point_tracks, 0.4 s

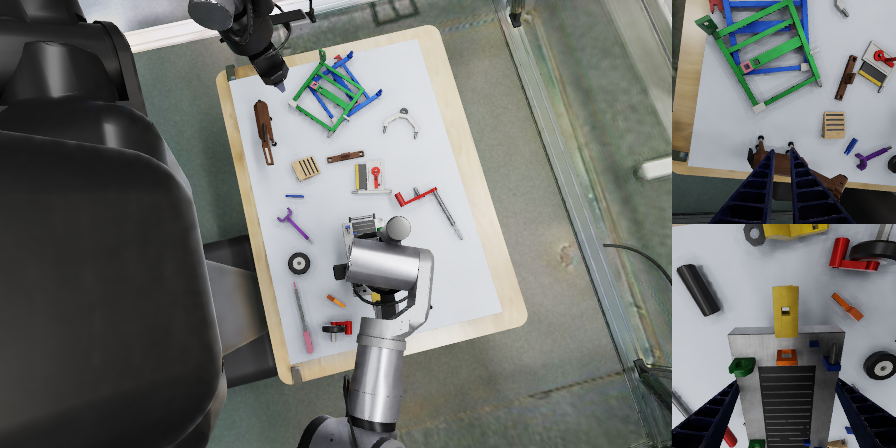R 75 96 896, 1 19 98, -99 15 -2, 92. L -117 -296 903, 27 23 93, 49 80 -34, 17. Camera 995, 0 -17 -99
0: (376.1, 263.7, 0.778)
1: (397.2, 265.0, 0.897)
2: (345.1, 273.3, 0.895)
10: (256.1, 50.7, 0.790)
11: (285.0, 91.4, 0.896)
12: (277.3, 79.5, 0.909)

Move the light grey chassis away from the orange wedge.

0: (375.9, 257.4, 0.778)
1: (387.1, 265.7, 0.895)
2: (354.4, 260.2, 0.898)
10: (256.0, 50.8, 0.790)
11: (285.0, 91.4, 0.896)
12: (277.2, 79.5, 0.909)
